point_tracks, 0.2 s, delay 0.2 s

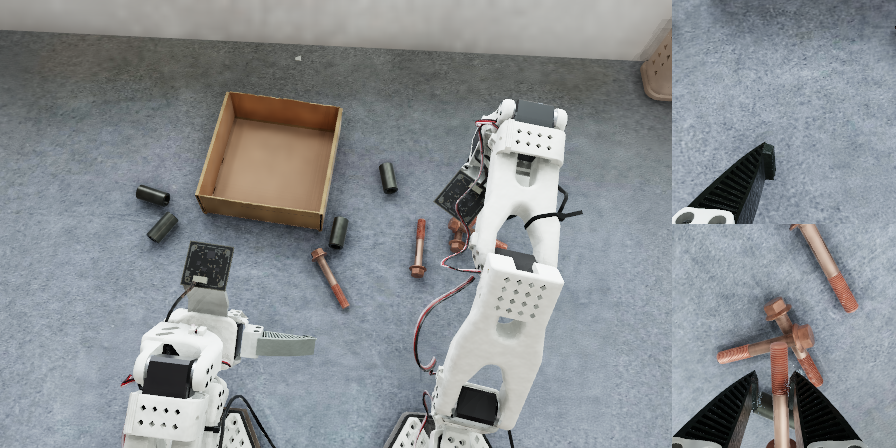R 156 -27 572, -2 44 90, -71 -64 29, 9. L -107 95 532, 4 -11 99, 99 14 -3, 114. Camera 562, 2 -41 -91
0: (510.2, 136.8, 0.464)
1: (485.3, 208.4, 0.567)
2: (464.5, 192.2, 0.576)
10: (198.1, 356.4, 0.413)
11: (297.0, 323.9, 0.530)
12: (171.0, 305.4, 0.534)

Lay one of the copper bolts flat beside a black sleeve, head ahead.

0: (567.6, 156.5, 0.475)
1: (532.2, 211.5, 0.585)
2: (514.8, 207.6, 0.586)
